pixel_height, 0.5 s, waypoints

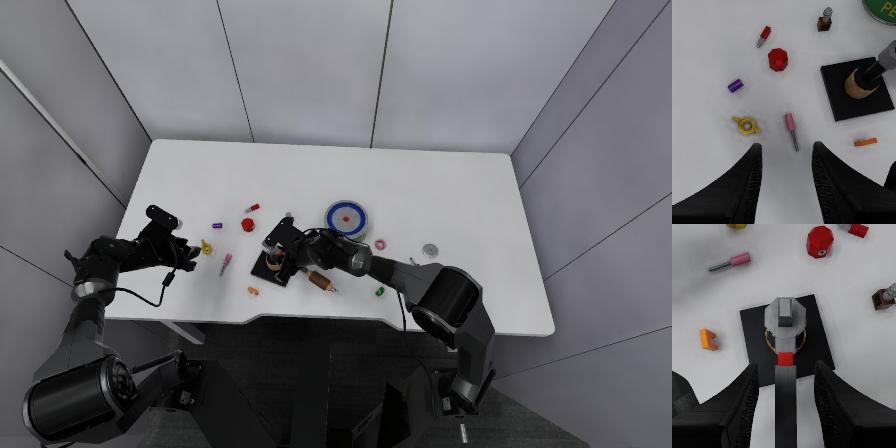R -105 824 374, -46 84 29, 54 1 84, 36. L -321 760 365, 31 82 49, 86 -1 -52, 32. Camera 936, 2 87 49, 100 -2 0

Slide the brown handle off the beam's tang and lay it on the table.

R303261157494498491514 L189248176500500500499
